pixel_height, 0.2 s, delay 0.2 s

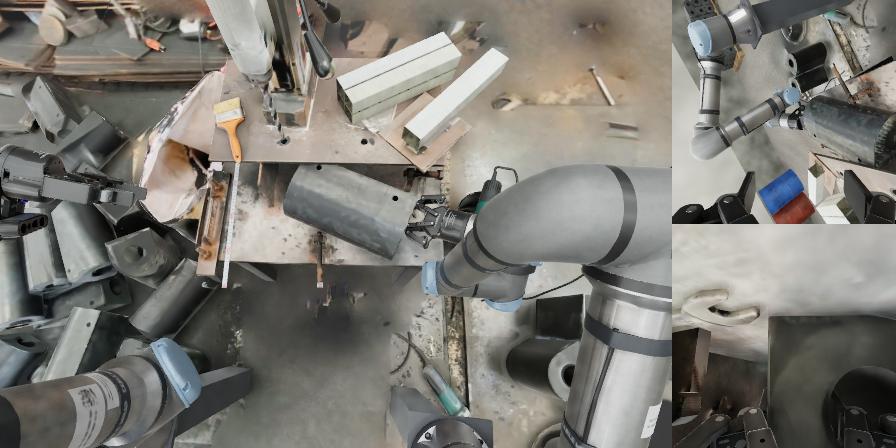R 125 824 290, -82 41 40, -44 -1 -90, 49. L -345 498 211, 91 41 -9, -32 82 47, 78. Camera 893, -5 95 31, 100 5 0

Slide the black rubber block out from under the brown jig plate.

R402214072500499500460 L138197396500500500499
